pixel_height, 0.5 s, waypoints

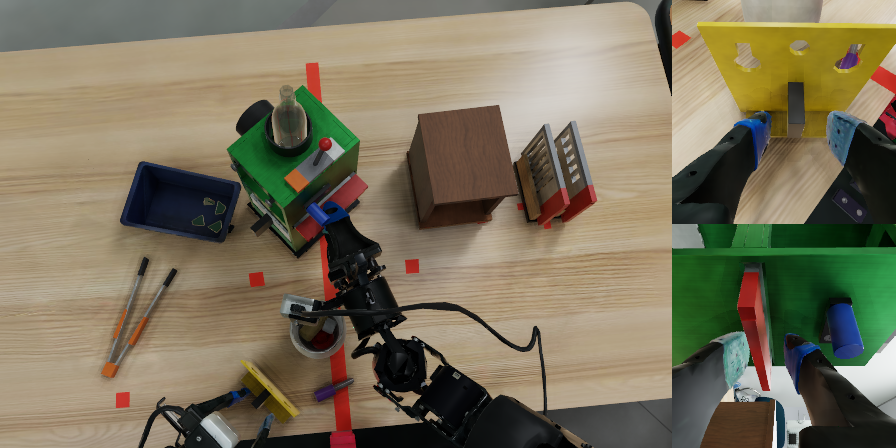R -7 679 202, -40 -2 92, 0 -100 -2, 22. L -99 772 -25, 59 50 63, 73 0 -69, 37. Camera 813, 0 96 26, 100 0 0

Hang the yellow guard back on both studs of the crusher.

R359229136493495510501 L263396033501501501499
